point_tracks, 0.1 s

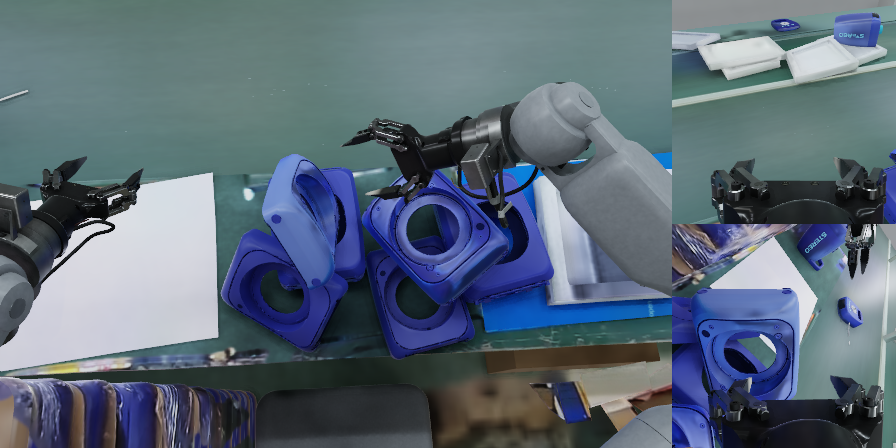R 33 -83 817, -78 12 62, -46 -79 -42, 88. L -338 -89 802, 15 -56 81, 98 20 -5, 88. Camera 1045, 0 -32 -95
0: (425.7, 154.2, 0.743)
1: (372.1, 198.1, 0.840)
2: (341.3, 140.1, 0.795)
10: (67.9, 208.1, 0.704)
11: (147.0, 172.3, 0.799)
12: (78.5, 158.5, 0.804)

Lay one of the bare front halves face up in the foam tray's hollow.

0: (421.9, 153.8, 0.743)
1: (369.2, 197.9, 0.840)
2: (337.4, 140.6, 0.794)
